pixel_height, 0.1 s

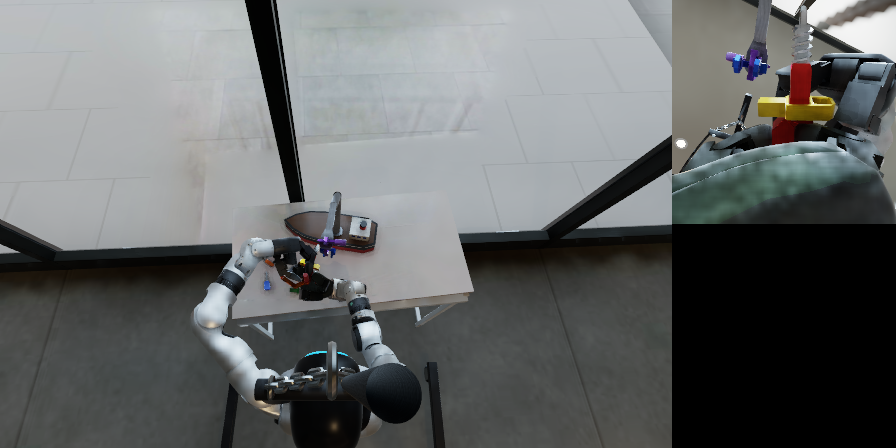R -63 870 254, -4 -100 8, -93 7 36, 16, tips -28 74 130, -23 91 128, -57 44 58. L -75 847 247, 53 32 -78, 78 16 60, 22, tips 23 62 121, 22 87 124, 50 34 46. Camera 1100, 1 91 42, 100 -1 0

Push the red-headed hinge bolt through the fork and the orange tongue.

R309275230500500500484t500500500i500501500 L304275254501500499507t500500500i500500500
